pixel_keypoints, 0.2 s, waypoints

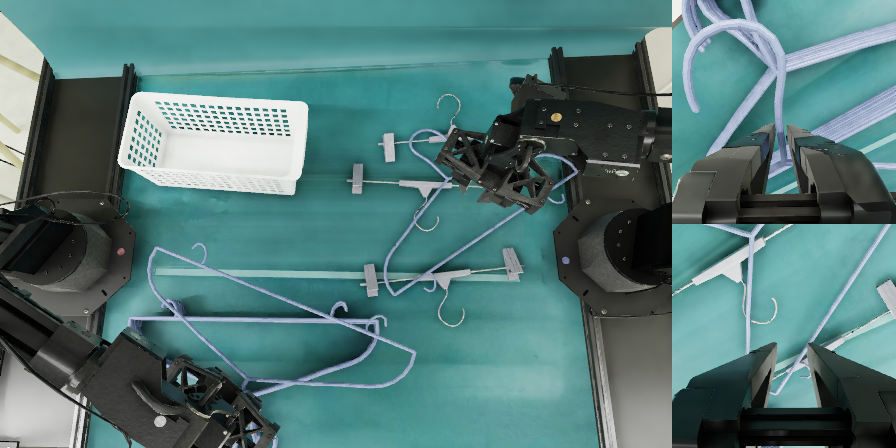R 213 -51 680, -1 26 97, 86 50 -13, 16. L -141 240 613, 0 25 97, -82 -56 14, 4. Camera 799, -1 -26 -97

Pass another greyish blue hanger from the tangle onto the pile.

R683436540643464535665487531 L371808523390778518401788520
